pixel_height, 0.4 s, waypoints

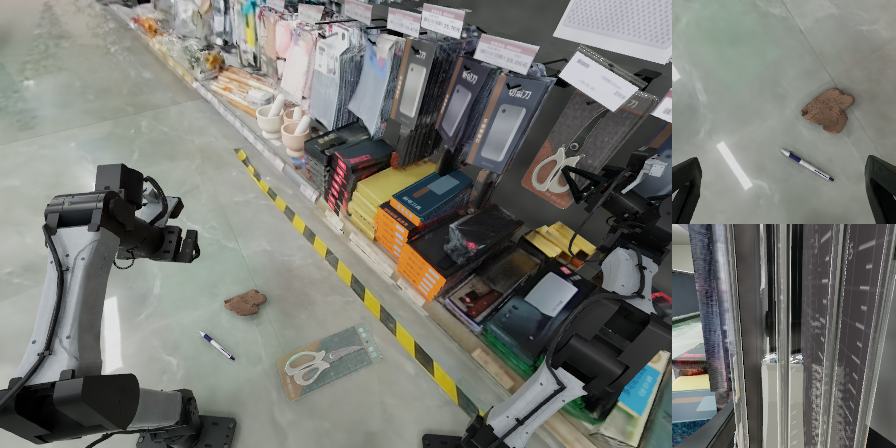R 528 371 542, -53 -17 83, 84 1 54, 45. L -339 520 414, 2 90 44, 100 0 -5, 98. Camera 821, 2 72 70, 100 -3 0

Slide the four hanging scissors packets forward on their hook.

R572170461500500500497 L173251300
